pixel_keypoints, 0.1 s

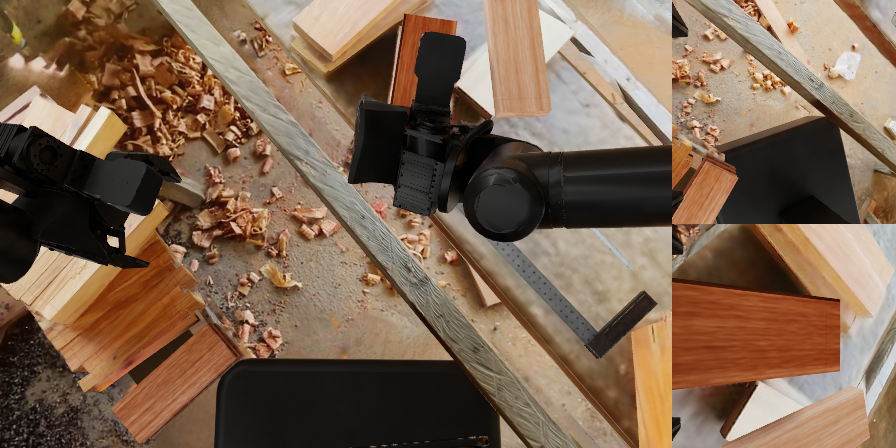R 109 -140 850, 9 -37 92, 99 16 -3, 104. L -218 0 805, 48 34 81, -30 93 -21, 105. Camera 1119, 0 -22 -98

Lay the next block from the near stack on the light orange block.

R583386469532340474628362473 L257447500313569500348434500
